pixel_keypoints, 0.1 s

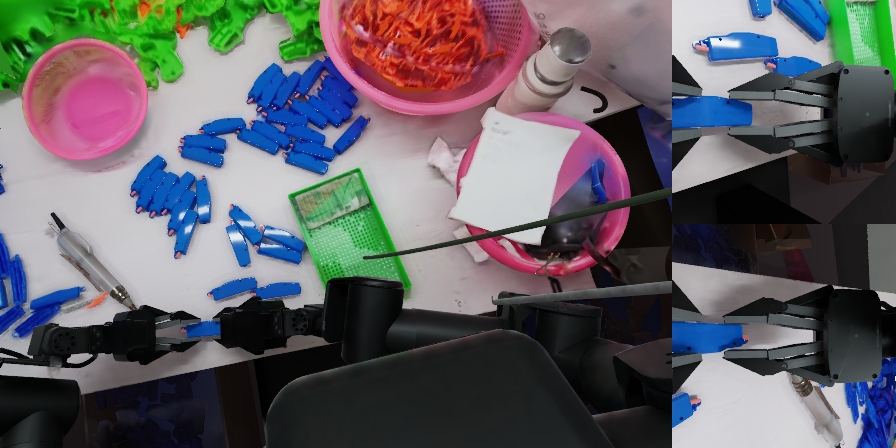R -197 182 828, -82 17 55, -8 -98 19, 24. L -255 186 826, 71 8 70, 8 98 -19, 25. Camera 886, 0 -19 -98

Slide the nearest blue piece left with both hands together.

R434648502384670502383641500 L280671500351674502350646499
